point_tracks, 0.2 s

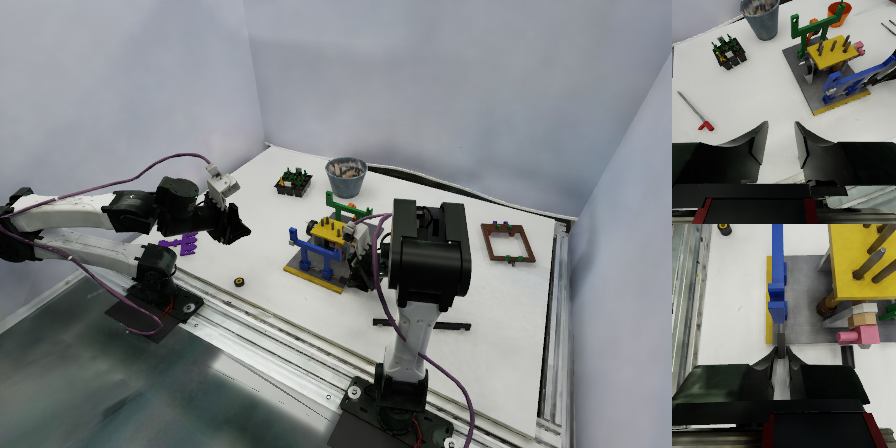R 36 140 868, -74 16 65, 48 -55 68, 12. L -236 1 867, 67 -15 73, 67 55 -50, 44. Camera 692, -1 -77 -63
0: (391.2, 277.4, 0.789)
1: (347.7, 284.3, 0.857)
2: (353.4, 275.9, 0.878)
10: (195.3, 232.3, 0.779)
11: (248.5, 231.5, 0.851)
12: (234.9, 217.5, 0.883)

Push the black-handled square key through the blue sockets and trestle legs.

0: (385.7, 273.9, 0.797)
1: (343.7, 279.1, 0.868)
2: (347.4, 273.8, 0.881)
10: (195.2, 232.2, 0.779)
11: (248.6, 231.6, 0.851)
12: (234.8, 217.4, 0.883)
